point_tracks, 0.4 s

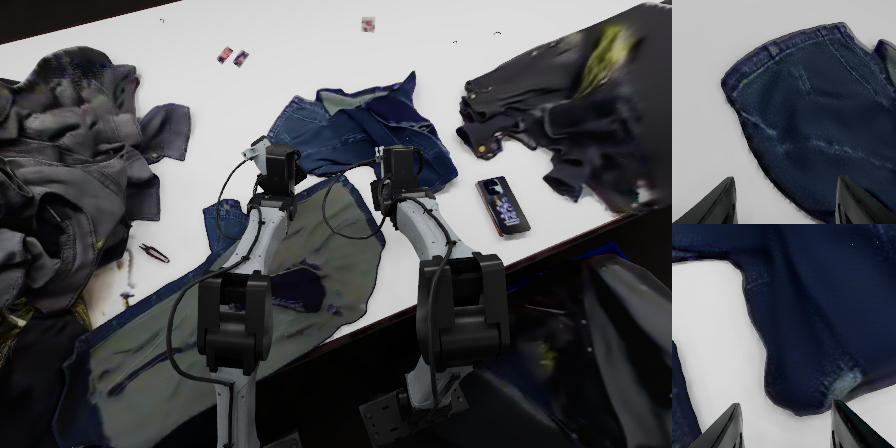R 135 -85 859, 7 -22 97, 98 -17 -11, 41. L -133 -146 894, -12 -50 86, 82 -54 -20, 50. Camera 826, 0 -43 -90
0: (397.2, 195.6, 0.742)
1: (379.6, 190.7, 0.862)
2: (405.2, 186.2, 0.856)
10: (281.6, 185.0, 0.791)
11: (293.4, 157.3, 0.887)
12: (271.3, 173.4, 0.901)

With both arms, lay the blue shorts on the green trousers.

0: (397.2, 195.3, 0.742)
1: (379.5, 190.4, 0.862)
2: (405.3, 185.9, 0.855)
10: (286.2, 180.5, 0.804)
11: (296.1, 151.9, 0.897)
12: (274.6, 167.8, 0.912)
